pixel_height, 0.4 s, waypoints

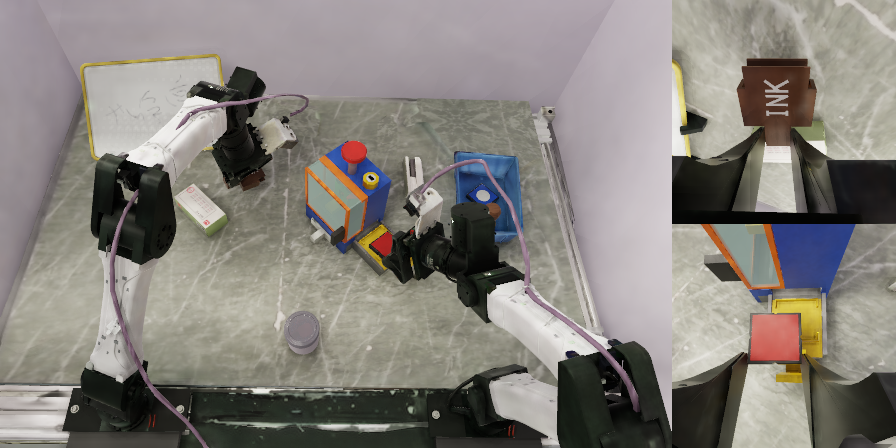R 146 840 451, -61 50 61, 74 10 66, 52. L -179 860 630, 8 97 21, 49 14 -86, 24. Camera 938, 3 86 52, 100 -4 0

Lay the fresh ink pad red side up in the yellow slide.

R398244084511503496488 L238190038484499495488
